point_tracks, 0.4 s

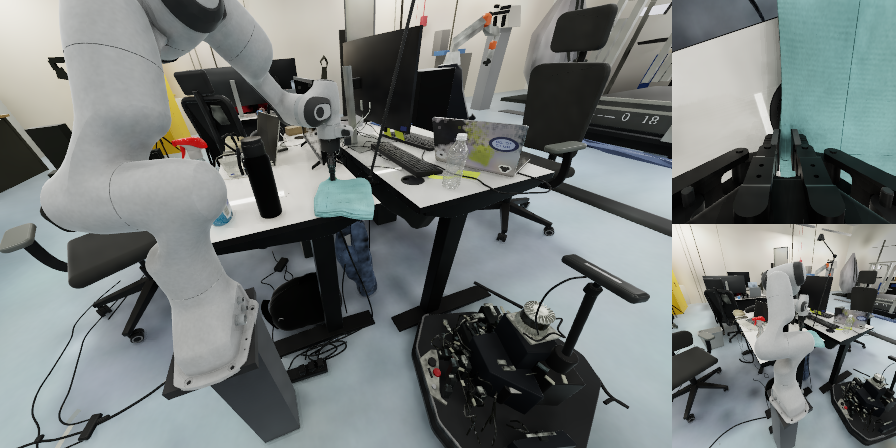R -13 -197 933, 7 81 58, 1 58 -81, 9. Camera 413, -8 -82 -57
0: (330.3, 146.0, 0.864)
1: (332.7, 174.2, 0.945)
2: (332.7, 177.2, 0.922)

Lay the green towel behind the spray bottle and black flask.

0: (324.3, 120.3, 0.809)
1: (327.6, 153.2, 0.886)
2: (327.5, 154.9, 0.869)
